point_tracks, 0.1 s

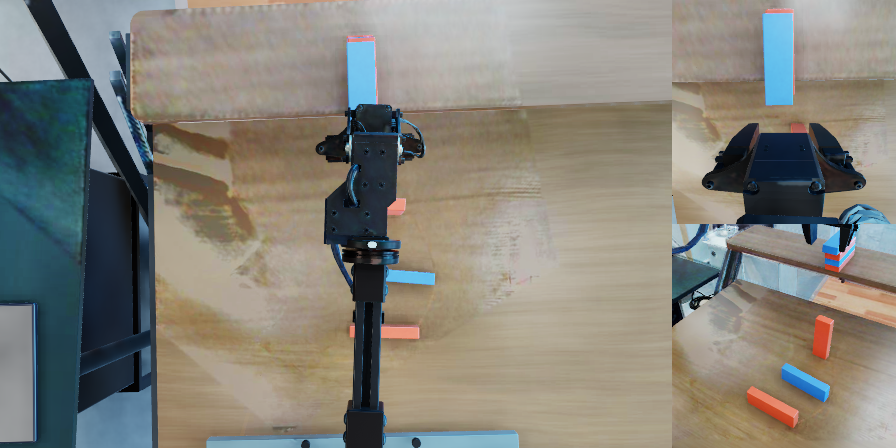R 33 -76 639, 3 -13 99, 100 -2 -3, 55. Camera 845, -4 -5 -100
0: (372.3, 149.9, 0.520)
1: (331.7, 149.1, 0.640)
2: (406.3, 147.4, 0.638)

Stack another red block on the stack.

0: (386.6, 165.7, 0.546)
1: (345.5, 172.9, 0.668)
2: (417.8, 173.7, 0.665)
